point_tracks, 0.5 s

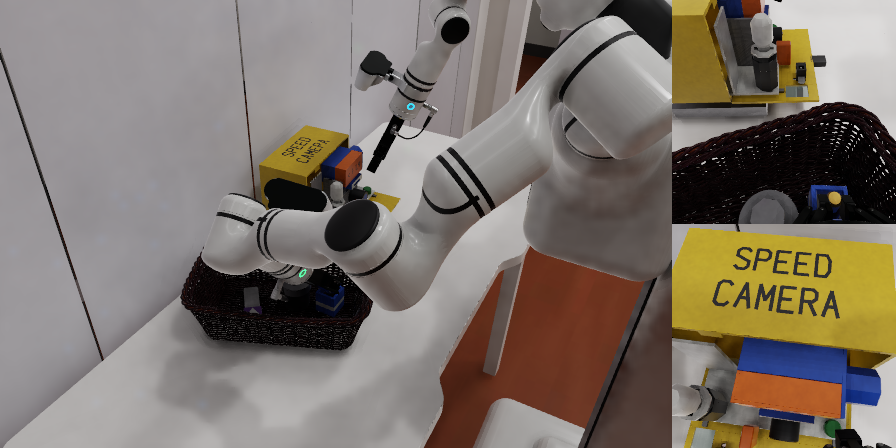R 74 -115 1202, -36 69 63, 29 -56 78, 0. L -14 103 994, 32 30 90, 87 28 -40, 13. Camera 731, 0 -81 -58
0: (398.1, 119.3, 1.127)
1: (371.5, 169.4, 1.194)
2: (373.9, 164.6, 1.210)
10: (301.1, 268.9, 0.886)
11: (336.4, 288.8, 0.988)
12: (319.0, 282.4, 1.001)

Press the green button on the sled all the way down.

0: (398.1, 119.3, 1.127)
1: (371.6, 169.4, 1.194)
2: (374.0, 164.6, 1.210)
10: (301.7, 268.0, 0.886)
11: (340.1, 289.3, 0.985)
12: (316.6, 280.5, 1.003)
